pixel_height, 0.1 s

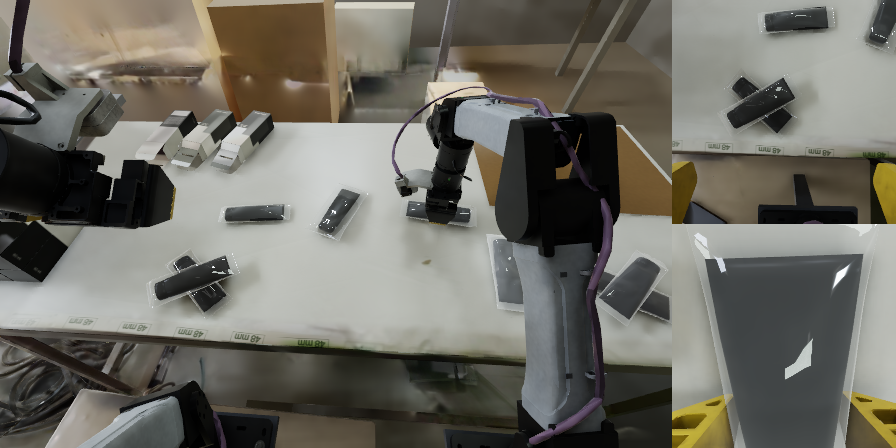R 203 536 465, 0 100 -2, 26 2 97, 50. L -255 237 231, 2 87 49, 100 2 -7, 94. Camera 551, -4 77 63, 100 5 0

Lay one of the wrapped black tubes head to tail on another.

R437210016502500500494
